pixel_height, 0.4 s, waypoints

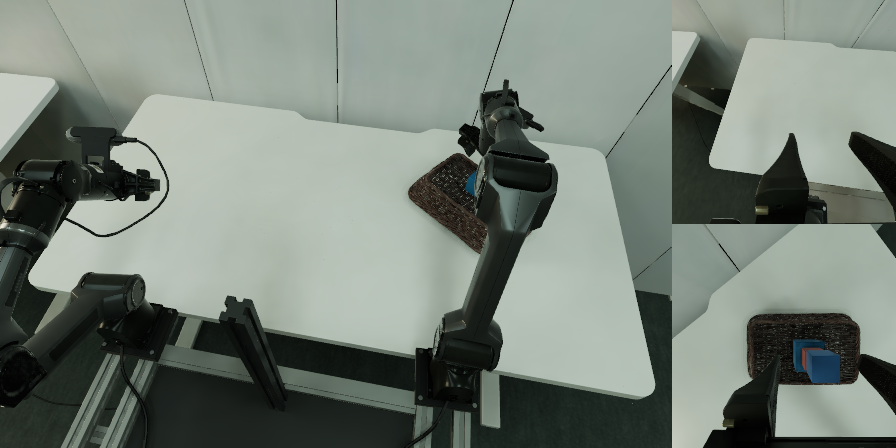R 350 744 691, 25 94 23, 67 1 -74, 99. L -389 630 535, 3 78 63, 100 0 -5, 69. Camera 915, 0 82 57, 100 1 0

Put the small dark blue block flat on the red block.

R502149233500500500501 L131184285500500500501
